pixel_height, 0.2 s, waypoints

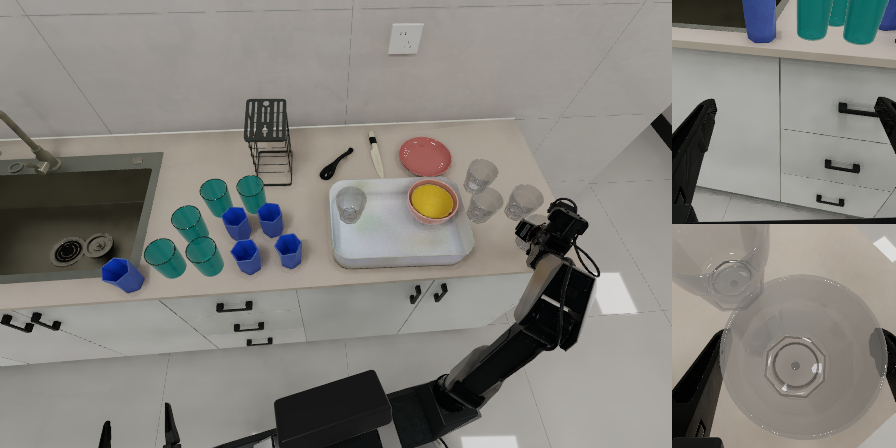R 568 796 475, 44 57 69, 84 1 -54, 85. L -367 782 28, -29 2 96, 96 -1 29, 106. Camera 869, 2 85 52, 100 -2 0

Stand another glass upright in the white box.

R545229093498500501459
